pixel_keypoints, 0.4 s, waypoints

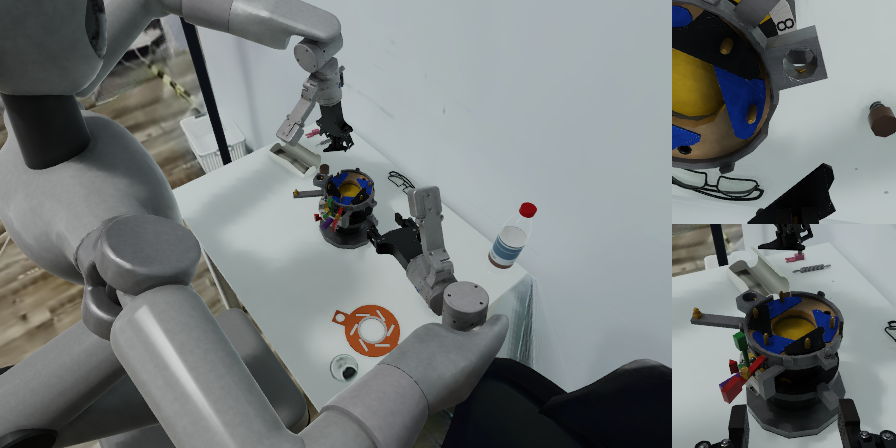R 96 1 779, -32 -51 80, 94 -26 21, 49. L 3 -195 994, 13 56 82, -78 -45 43, 5. Camera 878, 0 -63 -78

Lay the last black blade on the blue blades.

R581556501532509500568494501 L510347506511399506517404510
